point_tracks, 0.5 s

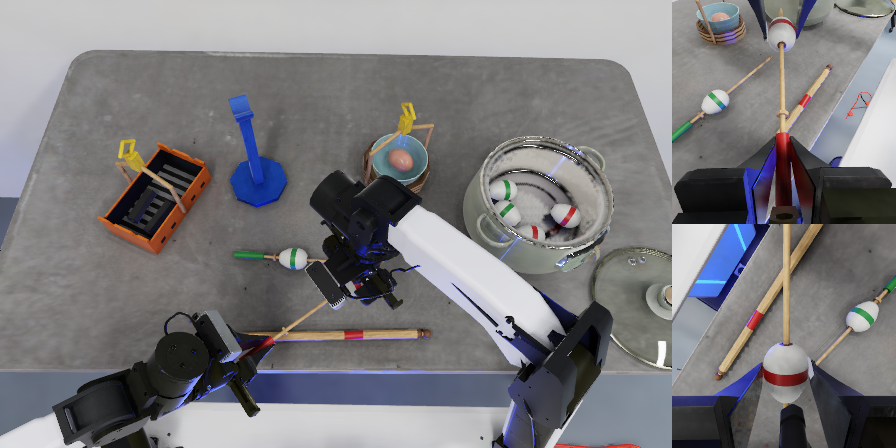R 29 90 747, -10 48 87, -58 -74 34, 41. L -109 184 712, 63 -13 77, 59 73 -36, 13. Camera 852, 2 -45 -89
0: (365.9, 247.7, 0.642)
1: (365.4, 295.5, 0.737)
2: (342.8, 265.7, 0.757)
10: (196.7, 375.0, 0.620)
11: (270.0, 353.7, 0.706)
12: (258.6, 336.2, 0.718)

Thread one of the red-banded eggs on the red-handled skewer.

0: (358.9, 251.7, 0.641)
1: (358.4, 297.3, 0.737)
2: (338.0, 270.2, 0.755)
10: (196.7, 375.1, 0.620)
11: (267.8, 350.3, 0.709)
12: (260.7, 339.6, 0.716)
